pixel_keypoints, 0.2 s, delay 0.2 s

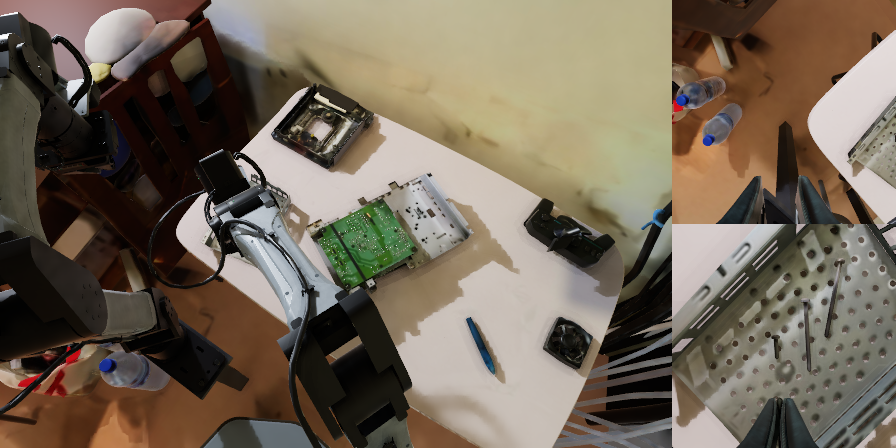R -162 8 810, -20 8 98, 90 -38 21, 4. L -356 -92 683, -5 25 97, 97 -22 10, 18. Camera 789, 0 -43 -90

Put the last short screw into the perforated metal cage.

R409507523406517521415510520 L225356500283406500254415500
